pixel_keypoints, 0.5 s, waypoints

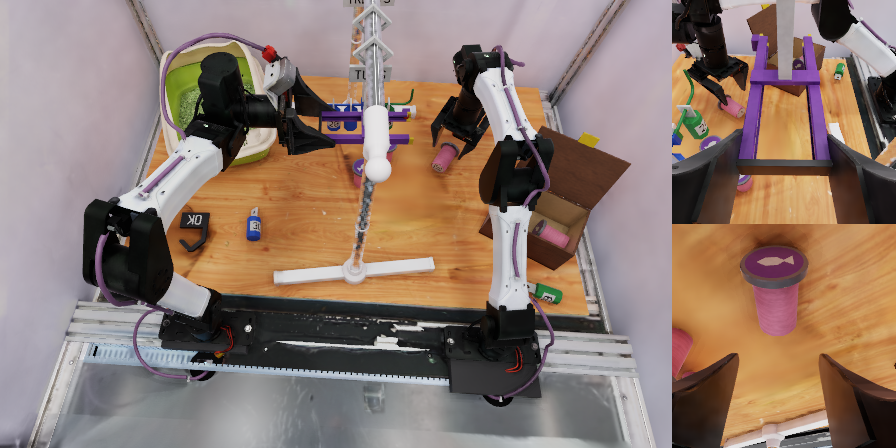R 286 -193 1037, 4 38 92, 83 50 -24, 63. L -12 -179 753, 100 2 1, -1 89 -46, 64. Camera 921, 1 -46 -89

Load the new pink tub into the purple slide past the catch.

R621343503594375504626399502 L428353500493376505494334495
